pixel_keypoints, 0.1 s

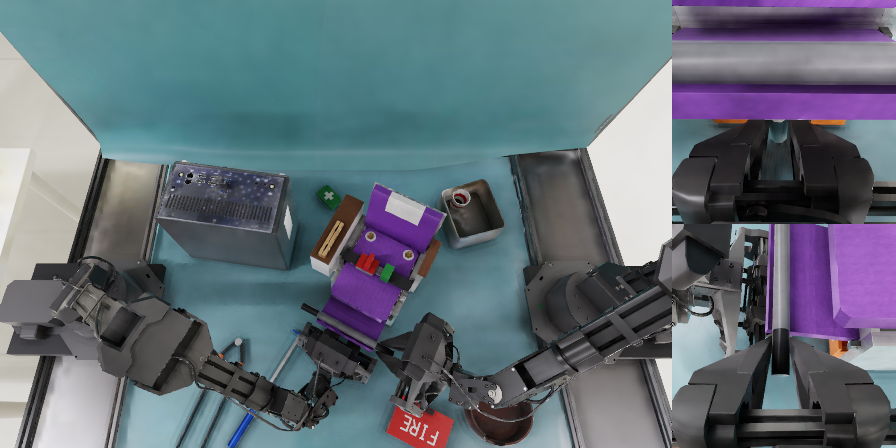R 88 222 716, -68 -5 73, 46 -80 37, 12. L 39 191 829, 46 -64 62, 88 44 -20, 13. Camera 860, 0 -42 -91

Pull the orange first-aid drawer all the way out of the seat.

R609721503547699504553678501 L489723494522650496512641493
